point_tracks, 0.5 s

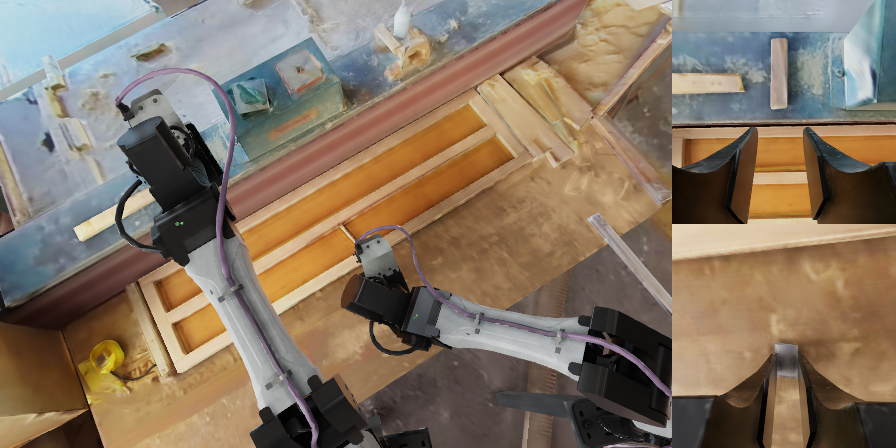R 94 142 879, -16 -20 97, 91 -42 6, 17. L -230 -85 706, -36 -46 81, 86 -49 10, 38. Camera 899, -8 -33 -94
0: (401.9, 320.8, 0.762)
1: (375.4, 299.9, 0.877)
2: (392.0, 291.9, 0.880)
10: (200.0, 202.4, 0.609)
11: (207.7, 161.6, 0.709)
12: (175.2, 179.0, 0.703)

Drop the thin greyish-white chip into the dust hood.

0: (403.8, 316.3, 0.712)
1: (379.4, 292.7, 0.828)
2: (389.0, 288.1, 0.829)
10: (200.1, 202.4, 0.609)
11: (208.0, 161.5, 0.709)
12: (174.9, 179.1, 0.703)
